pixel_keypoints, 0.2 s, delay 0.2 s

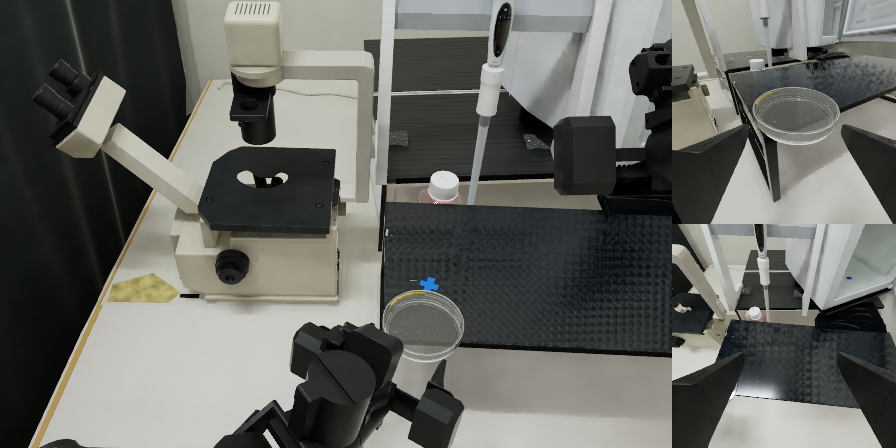R 269 -57 601, -1 -4 100, 100 -3 1, 86. L 74 140 734, 52 -39 76, 84 38 -39, 86. Camera 769, 0 -72 -69

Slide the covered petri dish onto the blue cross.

L516770503612711506530648506
